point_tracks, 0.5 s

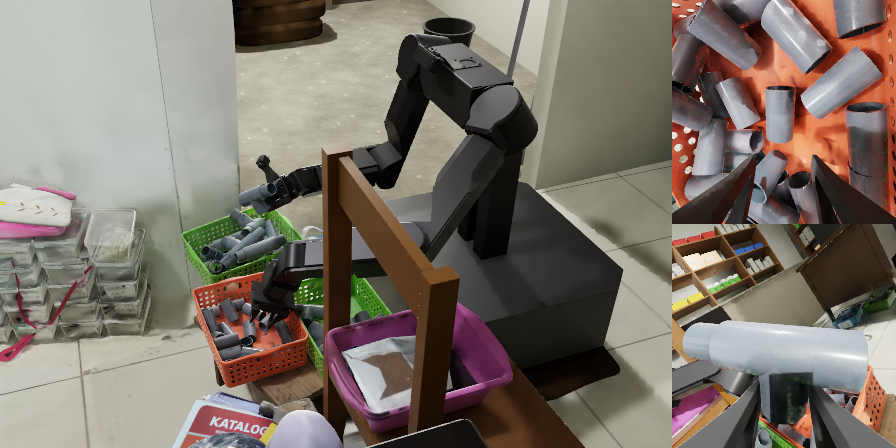R -186 -52 1893, -42 36 -83, -78 33 53, 36. L -182 231 1799, -40 74 54, 91 24 35, 44. Camera 1279, 0 -83 -56
0: (285.1, 188.3, 1.993)
1: (270.9, 199.6, 1.878)
2: (254.8, 207.3, 1.908)
10: (278.8, 285.5, 1.734)
11: (273.1, 322.4, 1.810)
12: (248.3, 317.3, 1.788)

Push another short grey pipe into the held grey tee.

0: (285.2, 188.3, 1.994)
1: (265.8, 202.1, 1.888)
2: (259.9, 204.9, 1.899)
10: (271.7, 294.2, 1.752)
11: (264.8, 330.4, 1.826)
12: (243.2, 326.1, 1.807)
